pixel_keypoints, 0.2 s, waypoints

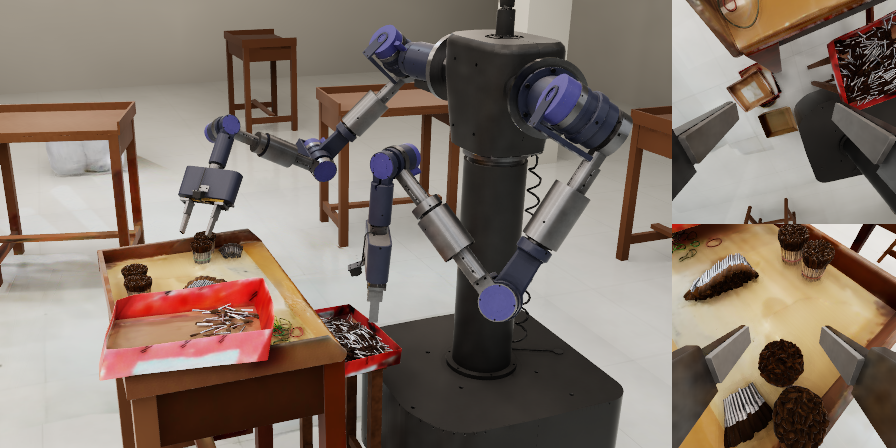R -360 15 2044, -24 91 -33, -94 -12 33, 67. L 77 173 1680, -6 94 34, 0 -34 94, 89. Camera 808, 0 -94 -34

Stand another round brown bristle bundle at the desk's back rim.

R379443508380508509353503508 L540545502535606504537641500
